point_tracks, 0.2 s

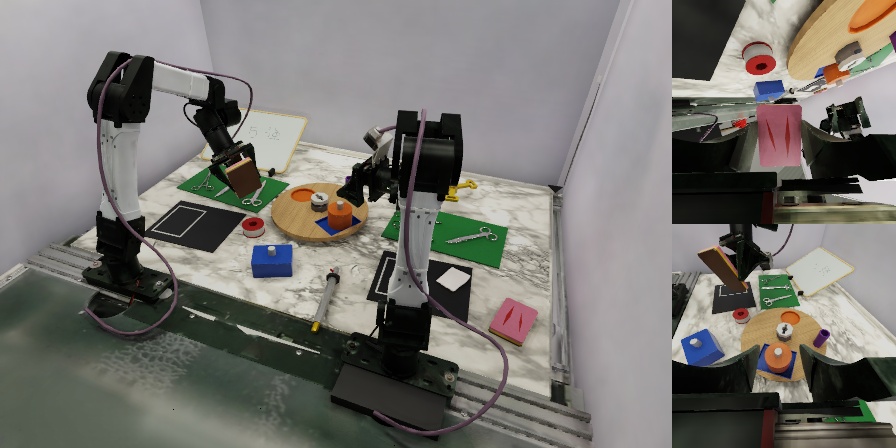R 33 -94 1017, -80 -26 54, 59 -51 63, 66. L -224 -106 1048, 48 86 16, 84 -50 21, 66. Camera 673, 0 -80 -59
0: (394.0, 195.7, 0.952)
1: (339.3, 192.8, 0.990)
2: (360.0, 176.5, 1.044)
10: (218.8, 136.7, 1.029)
11: (259.8, 172.3, 1.057)
12: (228.7, 189.2, 1.039)

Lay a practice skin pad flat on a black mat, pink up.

0: (397.4, 210.6, 0.968)
1: (343.1, 208.2, 1.004)
2: (362.5, 192.3, 1.061)
10: (211.5, 140.2, 1.027)
11: (243.6, 180.9, 1.063)
12: (226.9, 188.9, 1.059)
